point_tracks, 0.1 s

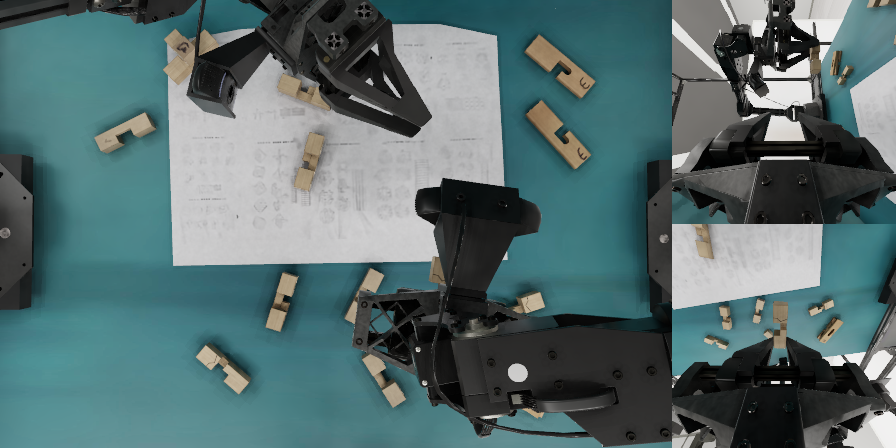R 94 93 531, 4 3 100, 99 14 -5, 19. L 59 -90 466, 70 71 -2, 1 3 100, 47. Camera 698, 0 -2 -100
0: (456.7, 343.8, 0.411)
1: (414.6, 317.6, 0.532)
2: (454.7, 323.7, 0.530)
10: (306.2, 16.4, 0.469)
11: (401.5, 125.0, 0.500)
12: (411.0, 107.3, 0.433)

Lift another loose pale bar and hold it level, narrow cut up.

0: (477.6, 263.2, 0.349)
1: (432.1, 259.3, 0.469)
2: (455.4, 254.8, 0.469)
10: (306.3, 16.2, 0.469)
11: (401.6, 124.9, 0.500)
12: (411.3, 107.0, 0.432)
